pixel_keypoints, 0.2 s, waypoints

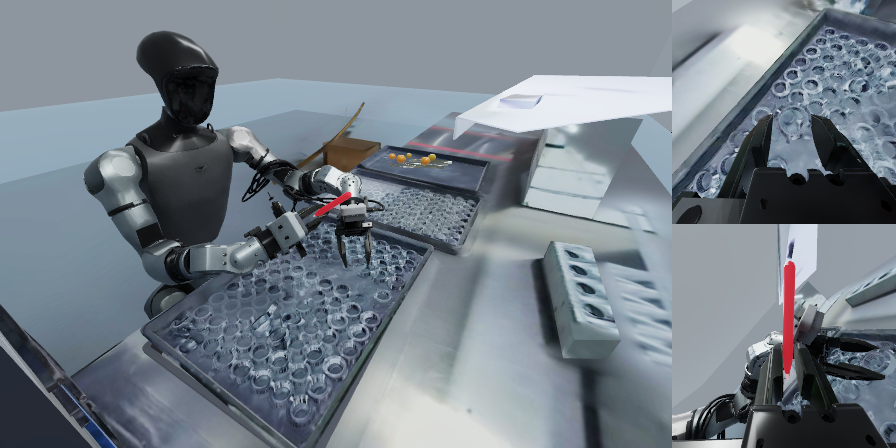R -28 -24 577, 79 -50 35, 51 86 5, 11. L 42 79 626, 7 94 -33, -100 8 1, 40. Camera 509, 0 -86 -52

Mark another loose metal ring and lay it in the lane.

R431529493482474490488487489 L525497503524578536533578540
